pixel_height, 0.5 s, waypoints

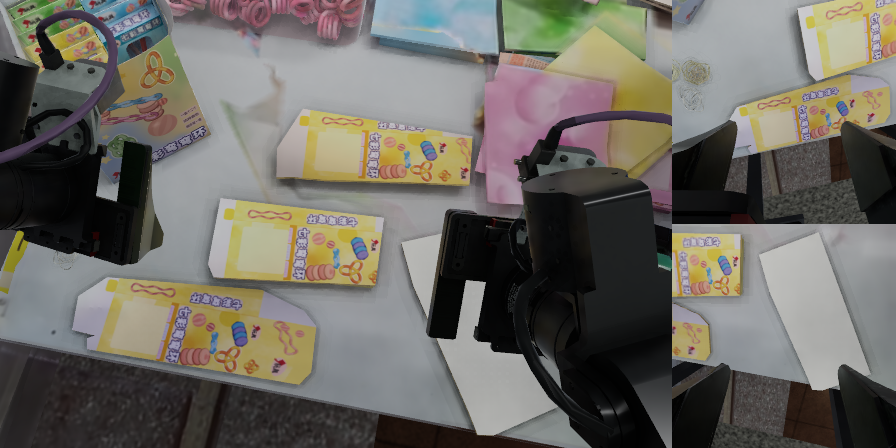R 137 521 146, -8 82 57, 99 14 -6, 87. L -214 535 227, 30 84 45, 93 -15 -32, 87. Camera 697, 0 92 39, 100 0 0

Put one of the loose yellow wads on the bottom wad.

R377252093513484515500 L208228092513499482500
